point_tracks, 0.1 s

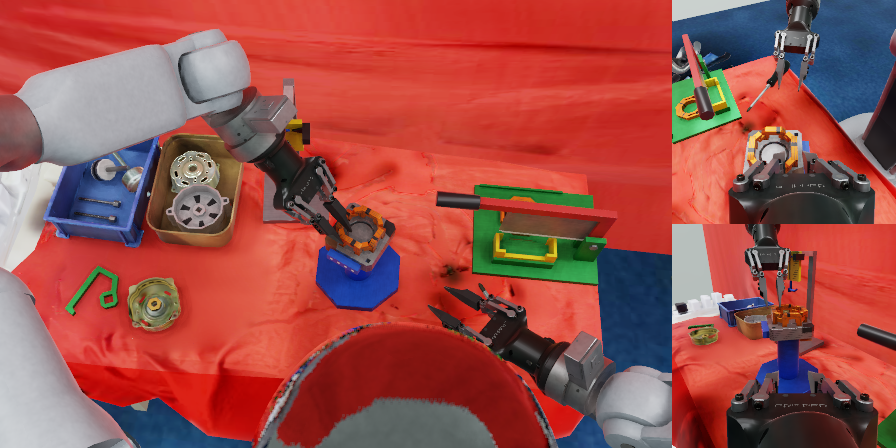R 150 107 1051, -70 -40 59, 67 -66 34, 35. L 10 12 1050, 57 65 50, -52 76 -39, 21. Camera 1107, 0 -46 -89
0: (514.2, 342.4, 0.980)
1: (430.3, 313.9, 1.041)
2: (454.3, 286.7, 1.060)
10: (291.6, 174.5, 0.990)
11: (335.2, 244.1, 1.042)
12: (350.5, 221.7, 1.058)

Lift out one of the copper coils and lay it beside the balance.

0: (514.2, 342.4, 0.980)
1: (430.5, 313.6, 1.041)
2: (454.1, 286.9, 1.060)
10: (297.4, 181.1, 0.995)
11: (340.6, 249.6, 1.047)
12: (354.9, 228.7, 1.063)
